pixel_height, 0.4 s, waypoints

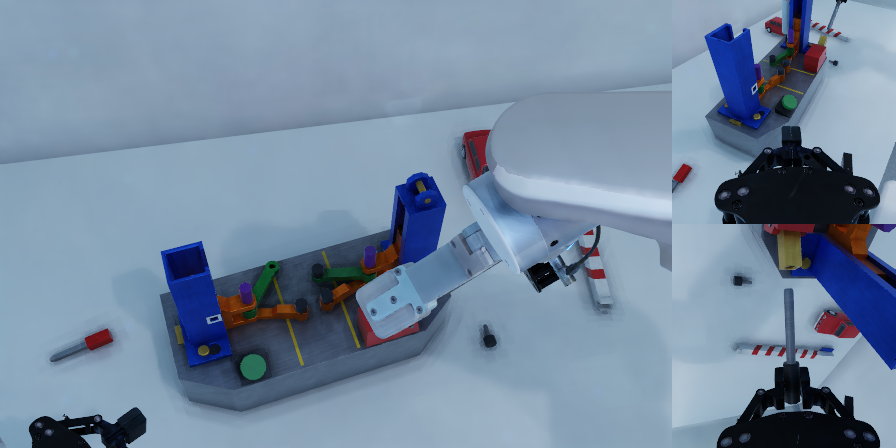R 163 565 344, 15 90 41, -49 -29 82, 13. L -162 574 183, 67 27 69, 71 -1 -70, 0. Camera 731, 0 84 55, 100 0 0

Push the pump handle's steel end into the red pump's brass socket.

R506249163504499495487 L132426157500500500500
